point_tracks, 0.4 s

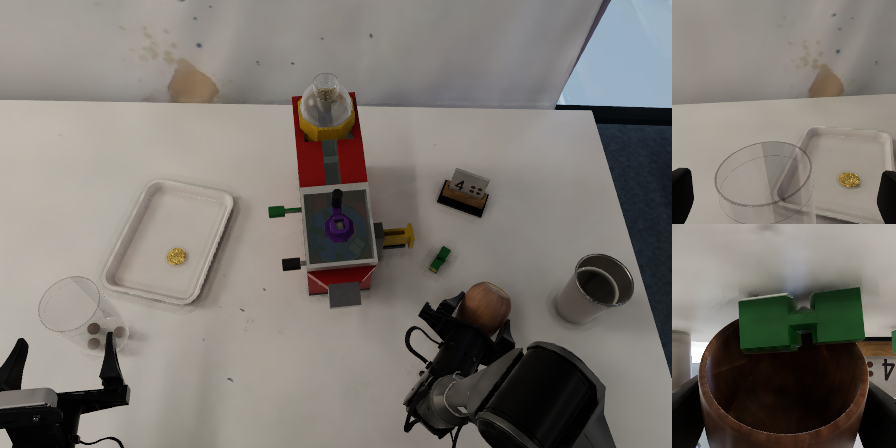R 239 149 847, 50 -42 76, -82 -51 26, 75. L -348 159 662, -14 -79 60, 98 -4 18, 100. Camera 854, 1 -50 -86
0: (457.4, 359.2, 0.756)
1: (507.2, 330.4, 0.835)
2: (455.4, 298.3, 0.860)
10: (48.2, 444.6, 0.591)
11: (115.6, 343.6, 0.673)
12: (15.3, 351.0, 0.651)

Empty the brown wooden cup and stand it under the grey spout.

0: (462.6, 354.6, 0.732)
1: (511.2, 321.4, 0.809)
2: (463.7, 293.6, 0.832)
